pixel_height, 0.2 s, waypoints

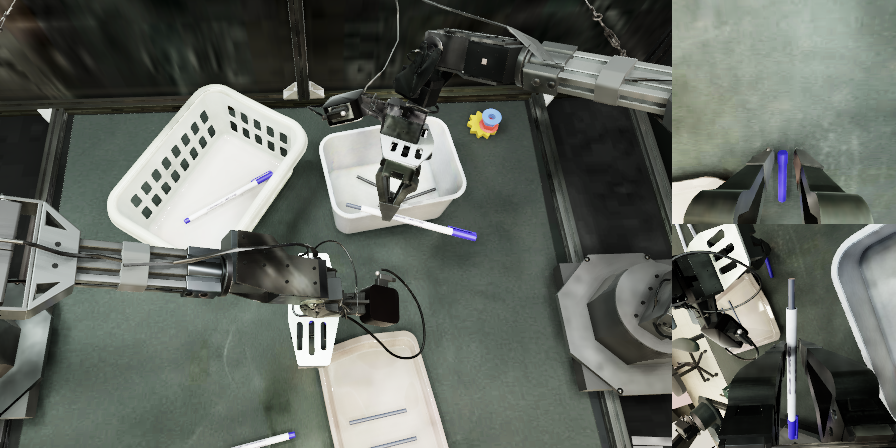R 74 643 297, -24 82 -53, 24 58 78, 8. L -35 783 179, 0 100 1, -2 -1 100, 14. Camera 796, 1 92 40, 100 -1 0

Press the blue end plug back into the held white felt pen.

R388211153500500500492 L308321013500499501486
